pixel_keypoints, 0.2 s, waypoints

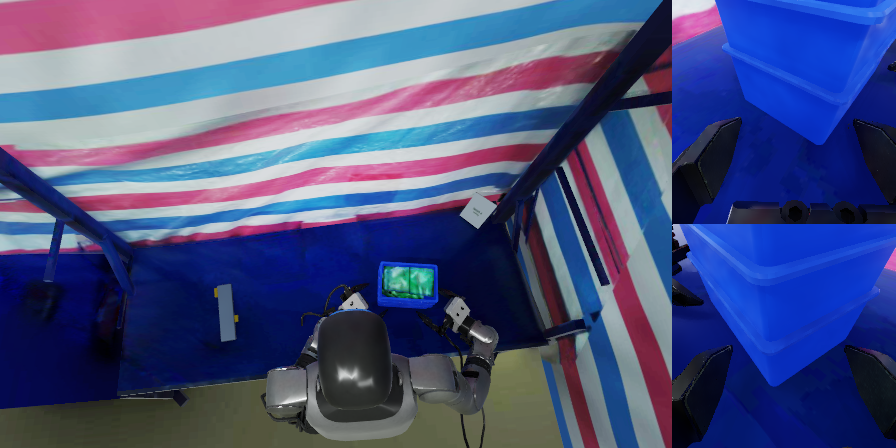R 252 211 1126, -73 -44 52, 63 -72 28, 79. L 108 205 1139, 80 -38 47, 55 77 -33, 82. Camera 1153, -1 -37 -93

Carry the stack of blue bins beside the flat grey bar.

R629655506580639501602594505 L505642498552634496530588497
